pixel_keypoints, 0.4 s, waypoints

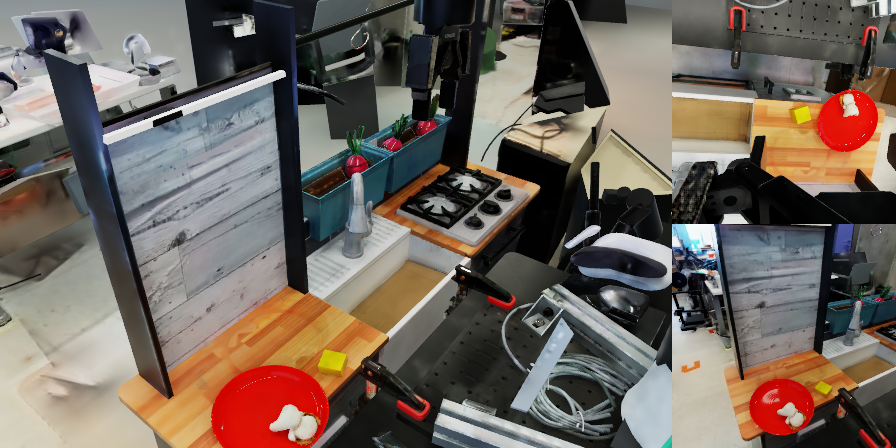R 130 -143 742, -3 92 40, -51 33 -80, 87. Camera 752, 0 -83 -56

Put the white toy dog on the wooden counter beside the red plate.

R526387541546485543521538547
